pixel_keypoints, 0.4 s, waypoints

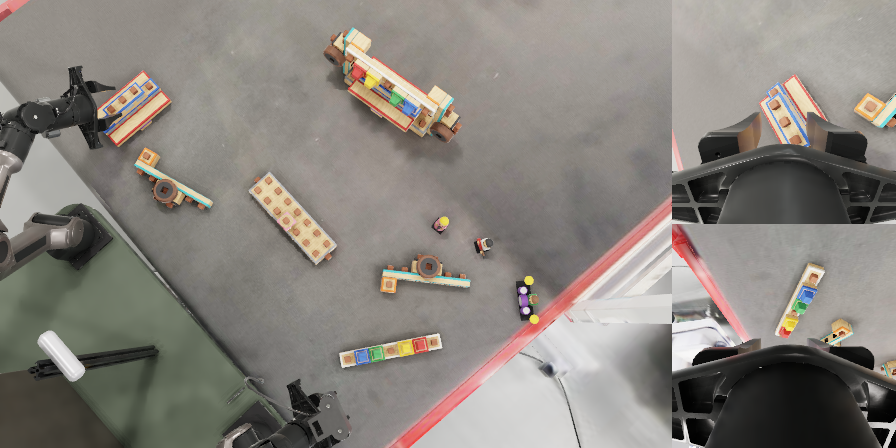R -1 345 1250, 48 -16 86, -49 -86 12, 43. L -468 -253 1394, 43 -31 85, 16 95 27, 49. Camera 1498, 0 -14 -99

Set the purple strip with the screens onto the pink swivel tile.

R468813500511795500492746500 L233334516286344508270297518
